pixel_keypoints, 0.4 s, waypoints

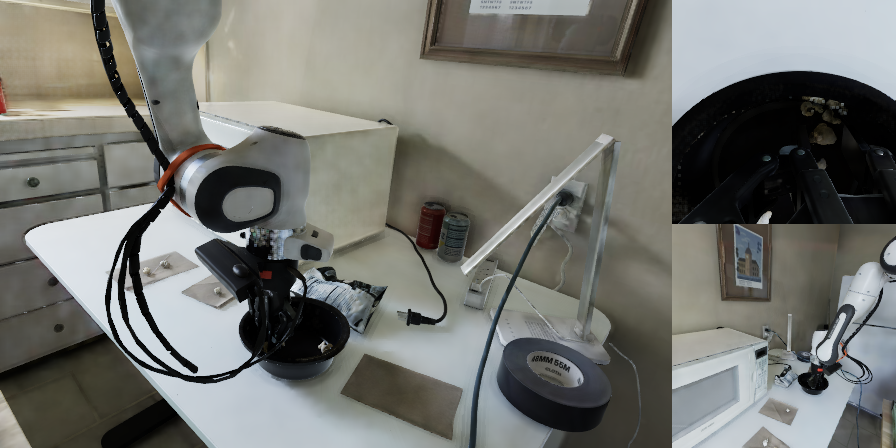R -111 192 694, -10 92 37, -63 -35 70, 30. Camera 471, 8 -93 -37

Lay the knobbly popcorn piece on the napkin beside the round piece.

R436582504441687506427666501
